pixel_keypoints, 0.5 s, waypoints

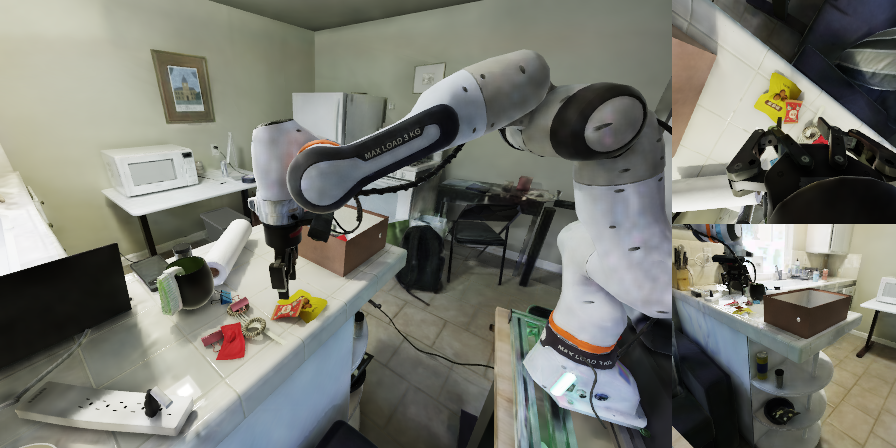R -108 140 593, -1 92 40, -7 40 -91, 64. Camera 471, 2 -91 -42

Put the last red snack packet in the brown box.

R445521502452576499444609510
